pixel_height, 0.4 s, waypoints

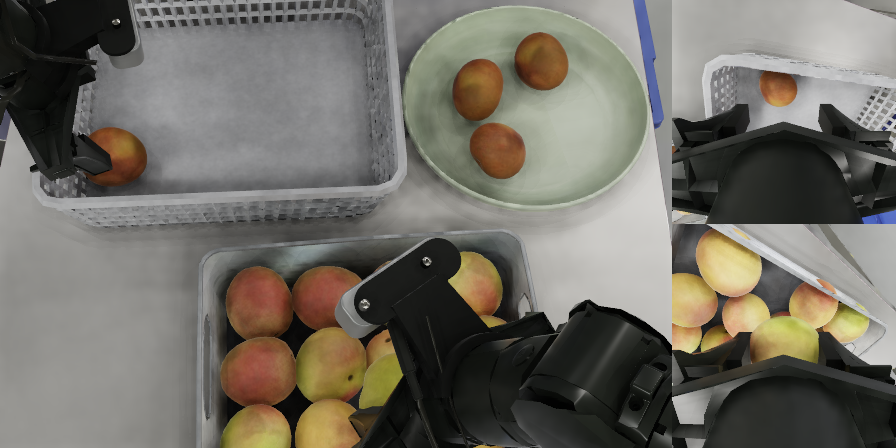R 35 618 195, -35 90 27, -78 -12 -62, 51. L -215 631 437, 20 96 18, -25 -13 96, 71. Camera 726, -2 88 47, 100 2 0

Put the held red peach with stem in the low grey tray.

R403407084500500500496 L102138057492501502489
